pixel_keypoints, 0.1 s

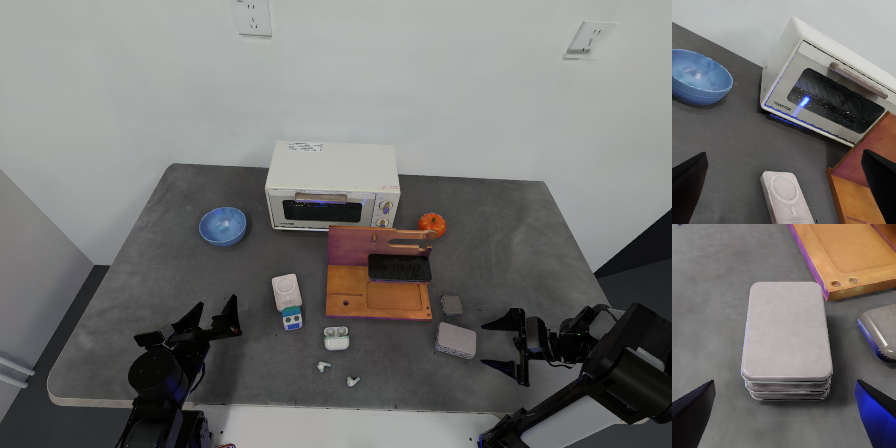R 350 280 767, -80 17 58, 30 -73 61, 79. L -243 162 669, 16 -64 75, 88 -25 -40, 88. Camera 812, 3 -64 -77

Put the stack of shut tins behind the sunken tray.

R699683524640713520642649524 L352703500
